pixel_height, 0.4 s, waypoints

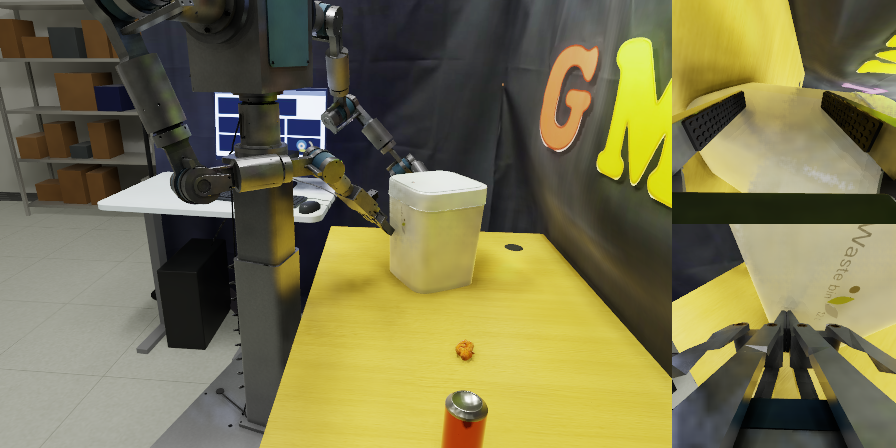R 153 469 1236, 58 68 46, 61 2 -79, 0. L 371 482 1329, 25 35 -90, 18 -93 -32, 93. Base. Camera 620, 0 34 94, 100 0 0

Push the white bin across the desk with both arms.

R390231151499502500500 L460225138500504500500
